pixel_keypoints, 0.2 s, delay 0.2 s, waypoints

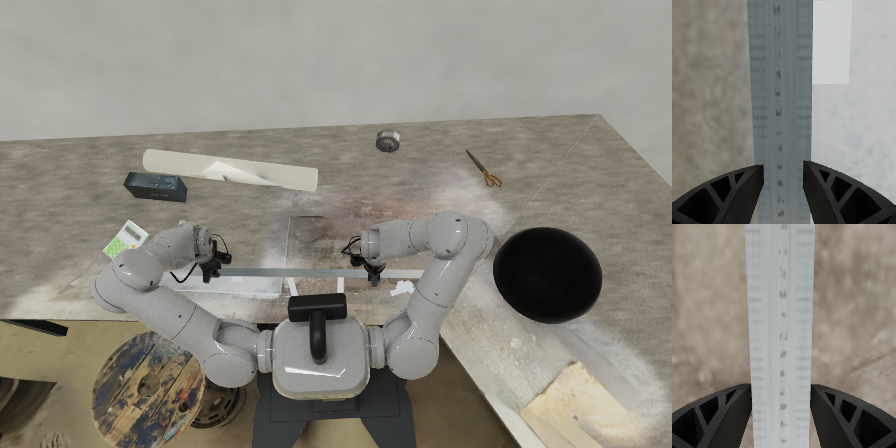R 136 170 1307, 2 45 89, 3 -89 45, 31. L -419 167 1322, 2 46 89, -3 89 -46, 31. Camera 1257, -2 -46 -89

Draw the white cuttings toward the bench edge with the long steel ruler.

R541536506539560511538552500 L373533507384557512384549501
